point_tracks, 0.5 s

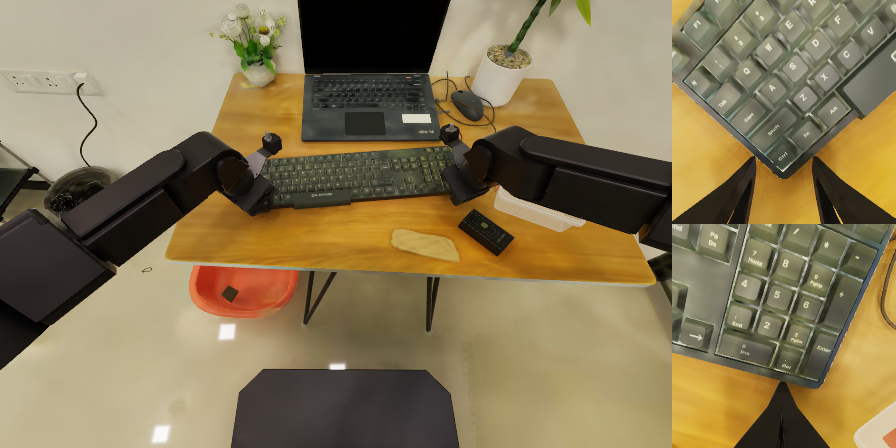R 244 -62 614, -2 28 96, 91 -39 14, 0. L -153 -46 601, 17 30 94, 78 55 -32, 43. Base. Camera 519, 0 -51 -86
0: (483.8, 166.5, 0.499)
1: (450.5, 195.7, 0.612)
2: (458.8, 192.1, 0.615)
10: (230.0, 173.8, 0.489)
11: (271.1, 209.6, 0.591)
12: (249.2, 193.2, 0.611)
base: (0.000, 0.000, 0.000)

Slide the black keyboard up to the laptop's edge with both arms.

0: (482.0, 161.5, 0.502)
1: (449.9, 191.2, 0.616)
2: (458.6, 188.2, 0.618)
10: (231.5, 158.1, 0.506)
11: (271.2, 196.8, 0.607)
12: (251.9, 179.7, 0.628)
